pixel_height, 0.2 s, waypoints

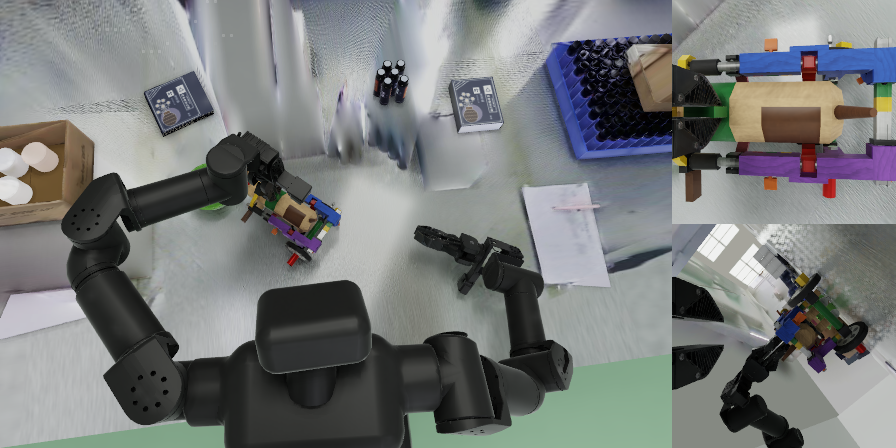R 217 1086 306, -94 -11 31, -15 -70 -70, 22. L -174 1056 411, -1 100 1, -56 0 -83, 10. Camera 1224, -1 96 30, 100 1 0

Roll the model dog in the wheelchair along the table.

R420235138500500500501 L271195169500494500490
